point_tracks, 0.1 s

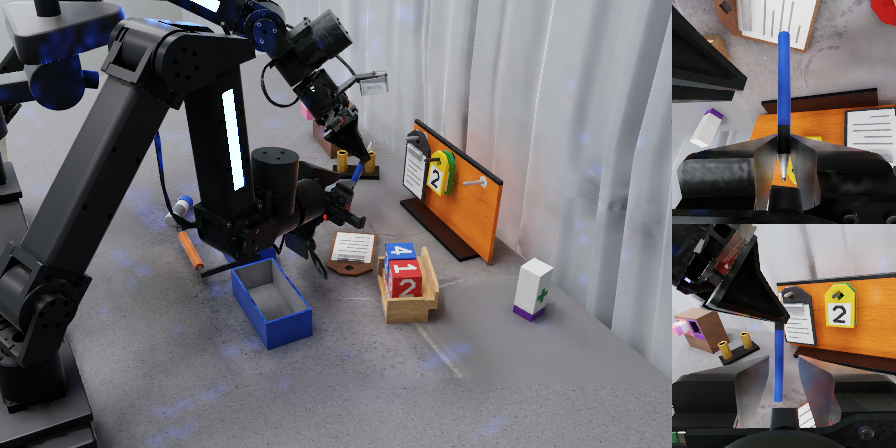R 12 -65 1017, 55 -30 77, 79 48 -38, 26. L 42 -109 1048, 60 75 27, 0 -34 94, 10. Camera 611, 0 -85 -53
0: (296.2, 203.6, 0.924)
1: (331.7, 174.5, 1.026)
2: (355.8, 188.3, 1.008)
10: (316.2, 92.2, 1.016)
11: (362.6, 151.9, 1.062)
12: (363.3, 156.5, 1.034)

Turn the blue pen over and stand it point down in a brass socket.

0: (296.2, 203.8, 0.924)
1: (331.8, 174.7, 1.026)
2: (355.7, 188.3, 1.009)
10: (316.8, 92.3, 1.011)
11: (363.6, 153.4, 1.050)
12: (363.9, 156.4, 1.032)
